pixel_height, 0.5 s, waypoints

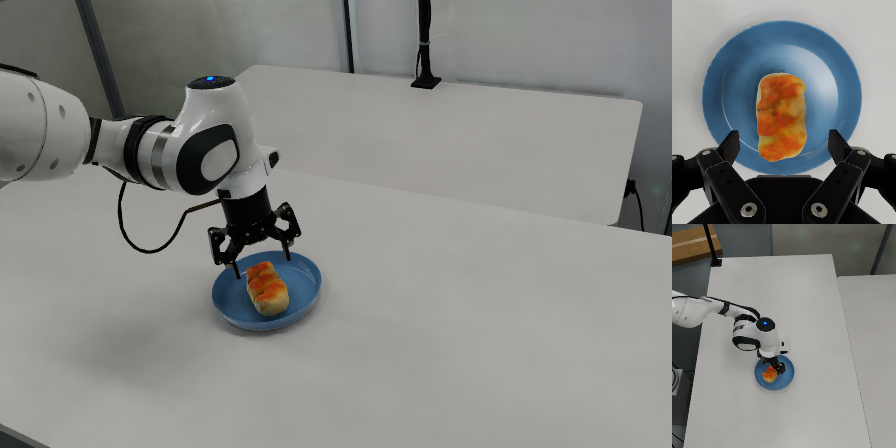R -191 681 855, 5 100 1, 93 -5 37, 88. Camera 761, -5 57 82, 100 10 0

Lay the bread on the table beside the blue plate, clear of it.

R265289029498497505499
